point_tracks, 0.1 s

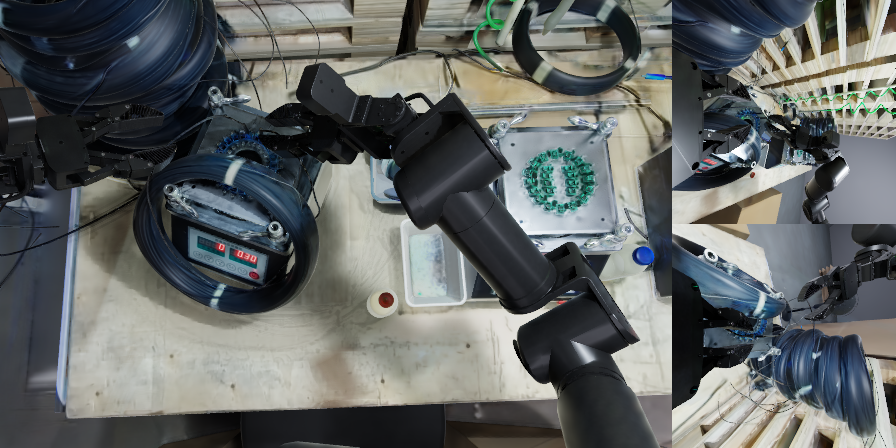R -98 -144 828, -77 -10 63, 29 -93 20, 24. L -248 -125 761, 81 -25 53, 41 89 -19, 45. Camera 1097, 0 -21 -98
0: (331.9, 130.5, 0.752)
1: (267.7, 144.0, 0.823)
2: (276.8, 118.1, 0.832)
10: (70.9, 151.0, 0.698)
11: (169.3, 155.5, 0.755)
12: (153.6, 116.2, 0.768)

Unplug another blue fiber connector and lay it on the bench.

0: (323.1, 131.3, 0.760)
1: (260.3, 144.0, 0.831)
2: (269.1, 119.3, 0.840)
10: (70.8, 151.0, 0.698)
11: (169.0, 155.1, 0.755)
12: (153.7, 116.7, 0.768)
